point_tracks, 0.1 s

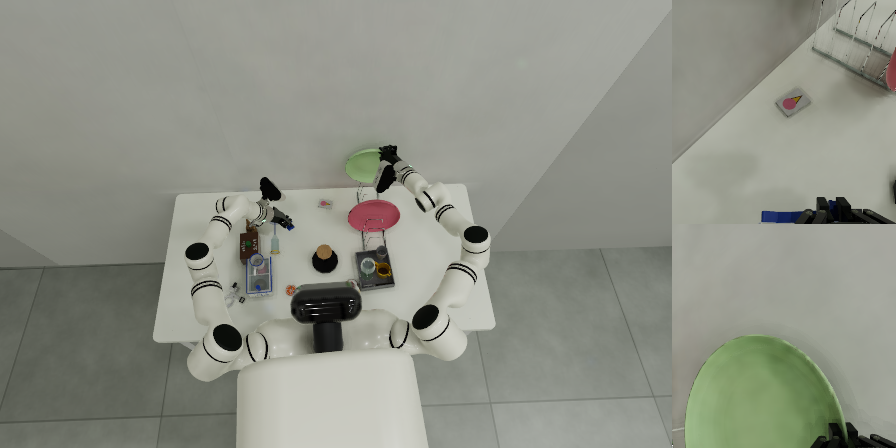R 159 -253 1415, -34 -55 76, 28 -83 -48, 5. L -176 -17 1476, 39 11 92, 65 67 -35, 10. Camera 1438, -1 -46 -89
0: (397.8, 166.4, 1.324)
1: (380.8, 154.2, 1.421)
2: (383.2, 147.6, 1.409)
10: (269.4, 214.9, 1.366)
11: (289.7, 221.9, 1.471)
12: (284.7, 216.5, 1.481)

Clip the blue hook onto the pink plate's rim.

0: (397.6, 167.2, 1.329)
1: (380.9, 154.3, 1.424)
2: (382.8, 149.1, 1.415)
10: (269.5, 215.0, 1.366)
11: (288.9, 221.1, 1.472)
12: (285.5, 217.4, 1.480)
